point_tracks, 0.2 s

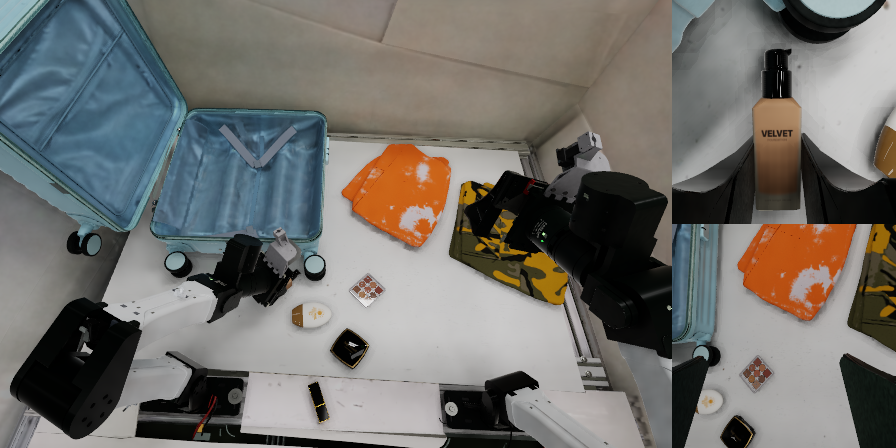R 260 -16 583, -15 -51 85, 94 18 27, 95. L -138 150 874, 49 1 87, 68 62 -39, 28. Camera 840, 2 -54 -84
0: (544.9, 257.8, 0.482)
1: (467.2, 207.3, 0.568)
2: (525.9, 220.7, 0.599)
10: (243.4, 294.0, 0.770)
11: (285.1, 292.9, 0.865)
12: (272.8, 279.3, 0.884)

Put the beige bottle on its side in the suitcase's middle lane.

0: (544.9, 257.7, 0.481)
1: (467.3, 207.2, 0.568)
2: (525.9, 220.6, 0.599)
10: (235.9, 299.3, 0.752)
11: (276.9, 295.3, 0.850)
12: (268.5, 286.0, 0.863)
